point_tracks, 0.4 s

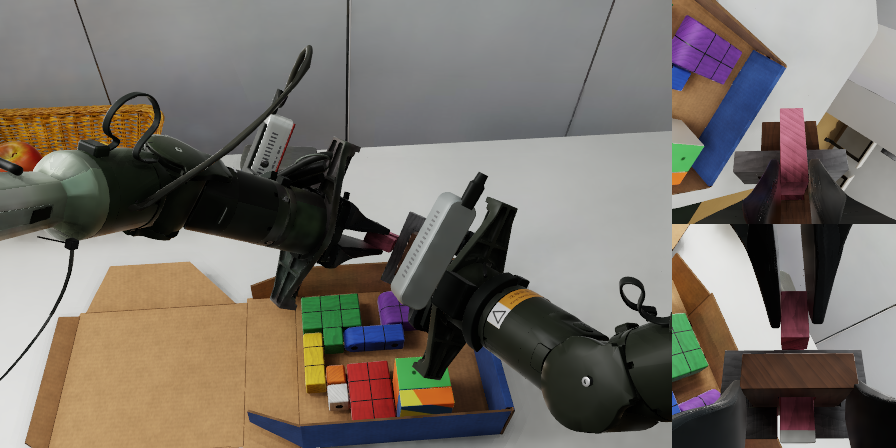R 79 34 585, -43 -31 85, 38 -91 -15, 44. L 33 11 609, 74 20 64, 38 -91 -15, 14. Camera 652, 0 -66 -75
0: (500.6, 315.1, 0.484)
1: (405.0, 289.9, 0.590)
2: (431.4, 229.5, 0.581)
10: (271.4, 209.5, 0.532)
11: (375.2, 219.9, 0.606)
12: (362.1, 250.7, 0.611)

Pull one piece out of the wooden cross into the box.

0: (503.4, 316.7, 0.483)
1: (410.5, 283.4, 0.588)
2: (430.7, 237.3, 0.581)
10: (271.6, 209.6, 0.532)
11: (372.7, 226.2, 0.608)
12: (365.0, 244.5, 0.611)
